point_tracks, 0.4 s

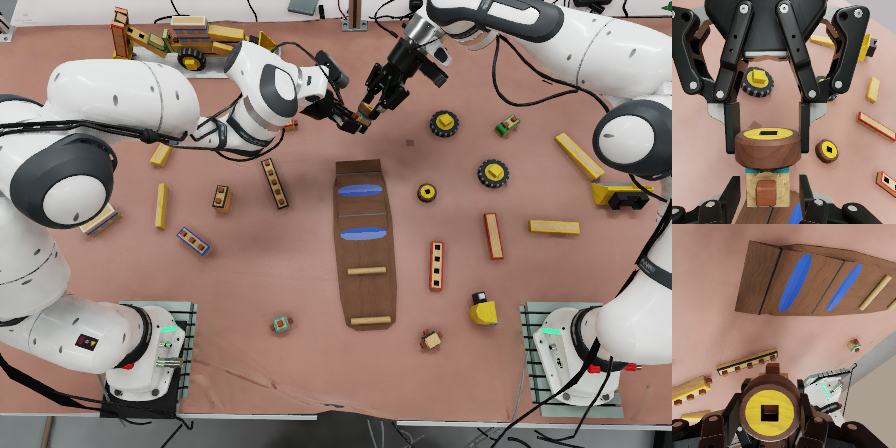R 81 -281 986, -56 71 43, 37 68 -64, 51. L 55 -251 1003, 73 20 65, 38 68 -63, 53. Camera 1057, -3 -31 -95
0: (400.2, 66.5, 0.934)
1: (363.3, 102.3, 1.008)
2: (375.5, 116.7, 0.963)
10: (322.0, 104.5, 0.925)
11: (364.4, 131.2, 0.980)
12: (352.4, 115.9, 1.026)

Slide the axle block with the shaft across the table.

0: (400.5, 66.4, 0.934)
1: (367.0, 106.1, 0.996)
2: (372.3, 112.4, 0.976)
10: (324.9, 105.3, 0.930)
11: (367.0, 131.8, 0.985)
12: (354.9, 116.4, 1.031)
